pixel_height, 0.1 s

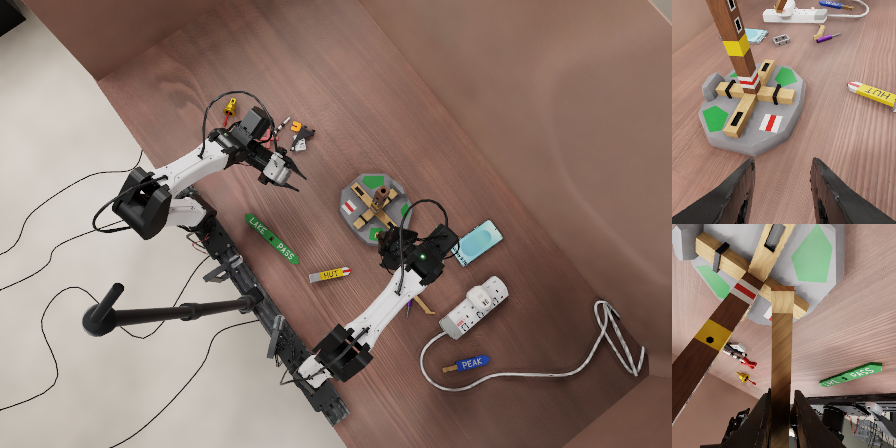R 116 1230 151, -38 81 45, -34 33 -88, 9. L -96 1251 292, 79 43 -44, -54 14 -83, 33. Camera 1406, 0 99 15, 100 0 0

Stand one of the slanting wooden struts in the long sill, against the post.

R389231161490523517491 L291181151475485508501
